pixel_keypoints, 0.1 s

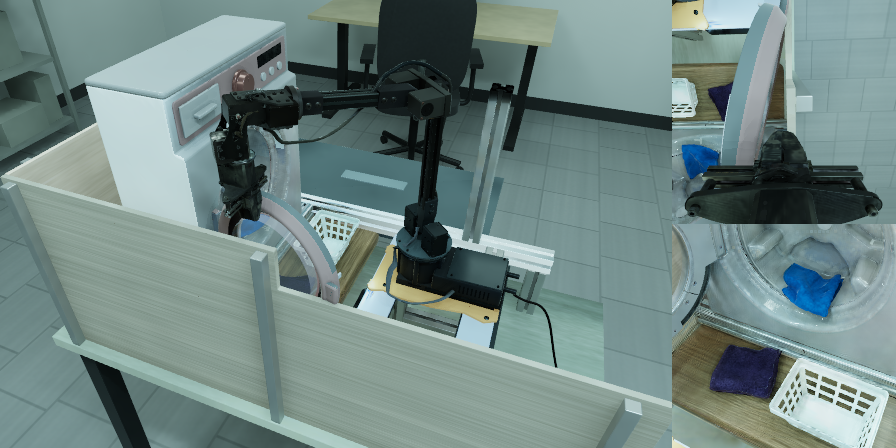R -122 -13 724, 1 80 60, -41 55 -73, 0. Camera 752, 0 -80 -60

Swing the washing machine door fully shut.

R406382504420487504413498504
